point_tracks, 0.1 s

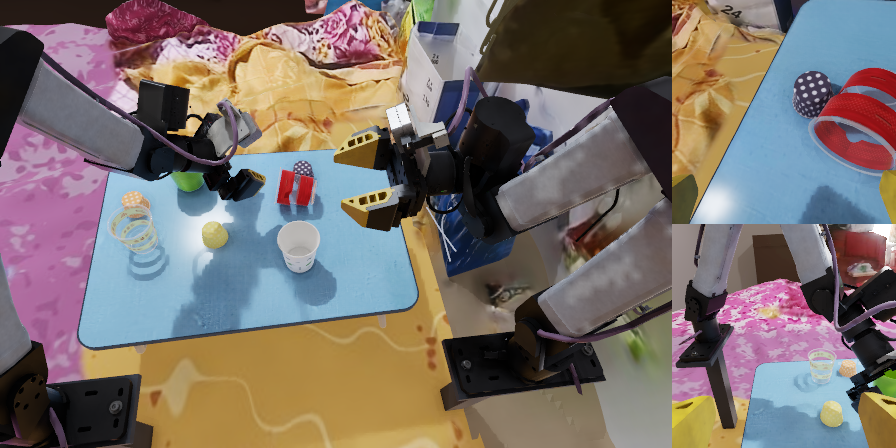R 13 -56 510, -99 8 -11, -12 -83 54, 73. L -162 -120 735, 60 -8 80, 49 82 -29, 94. Camera 662, 6 -53 -84
0: (437.5, 173.8, 0.523)
1: (351.7, 209.4, 0.485)
2: (341.6, 152.9, 0.535)
10: (189.2, 154.4, 0.639)
11: (261.1, 183.1, 0.718)
12: (234.4, 135.1, 0.751)

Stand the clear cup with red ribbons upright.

0: (437.5, 173.9, 0.523)
1: (351.7, 209.5, 0.485)
2: (341.6, 153.1, 0.535)
10: (192.1, 141.9, 0.638)
11: (260.6, 186.3, 0.703)
12: (247.6, 135.5, 0.750)
